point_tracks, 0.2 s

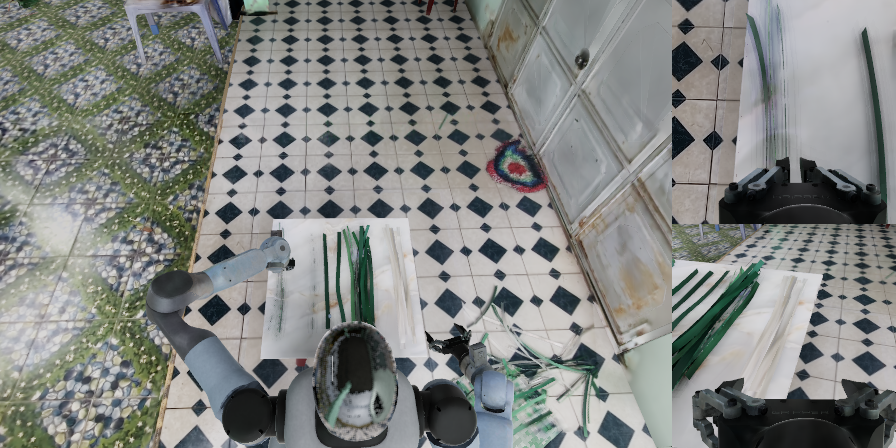R 349 348 1278, -24 -31 92, 96 -22 18, 103. L -196 177 1476, -1 31 95, 100 -5 2, 12. Camera 1385, 1 -54 -84
0: (458.6, 348.9, 1.168)
1: (422.6, 332.0, 1.267)
2: (455.8, 322.2, 1.289)
10: (281.6, 262.9, 1.361)
11: (289.8, 269.2, 1.476)
12: (281.5, 269.7, 1.475)

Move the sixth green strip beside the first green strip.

10: (280.1, 263.4, 1.364)
11: (287.9, 269.9, 1.478)
12: (279.9, 270.2, 1.477)
